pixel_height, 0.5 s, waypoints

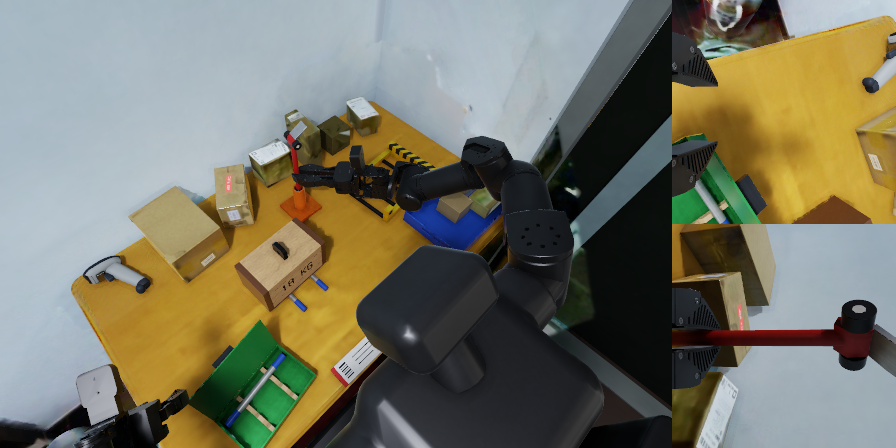R -115 836 750, -97 14 21, 21 0 98, 14. L -333 781 117, -17 91 39, 92 0 39, 52. Camera 1002, 0 83 56, 100 0 0

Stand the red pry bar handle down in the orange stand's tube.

R297174166500501500539 L162404221500500500501
